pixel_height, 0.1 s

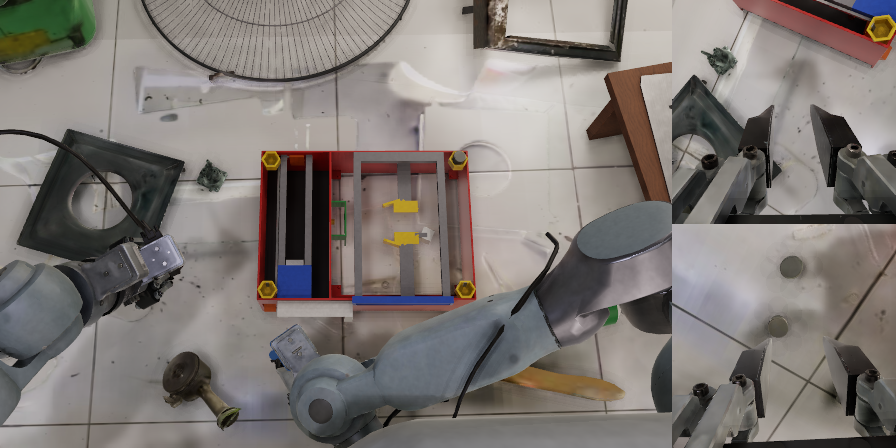R -30 1104 84, -8 99 11, 82 0 58, 36. L -225 972 250, 28 87 41, 48 25 -84, 24. Camera 1183, 0 96 30, 100 0 0

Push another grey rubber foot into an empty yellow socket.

R313391074500504500499 L175258211500500500499
